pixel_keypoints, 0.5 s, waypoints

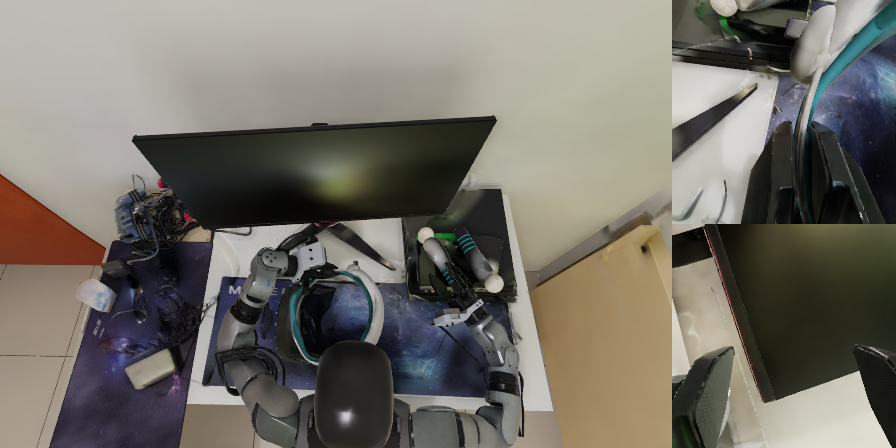R 243 111 862, -58 -78 22, 32 -47 -82, 65. L -4 113 881, 86 17 49, 10 87 -48, 8. Camera 1047, 0 -44 -90

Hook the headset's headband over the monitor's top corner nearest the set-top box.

R607655517556619462581608451 L427565519479575489479563485
